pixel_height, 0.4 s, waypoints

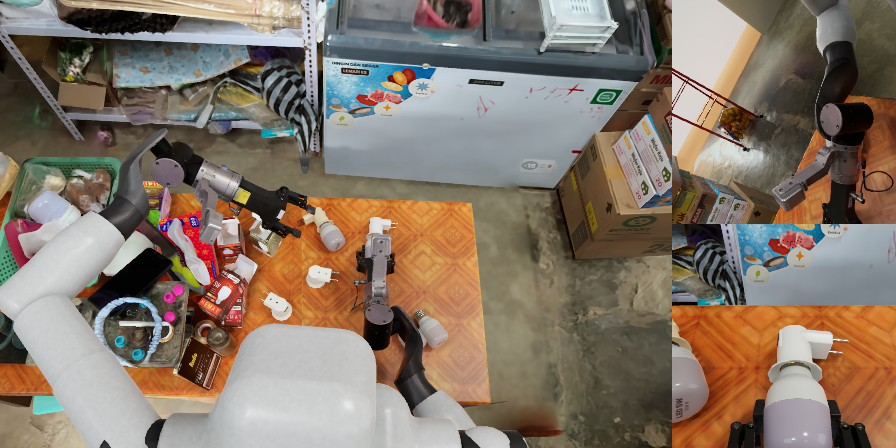R 99 1205 503, 4 49 87, 100 1 -6, 50. L -65 925 452, 87 41 -26, -49 75 -45, 54. Camera 1240, 0 90 43, 100 0 0

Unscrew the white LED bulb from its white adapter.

R379250100501483512459 L307224302500500500500
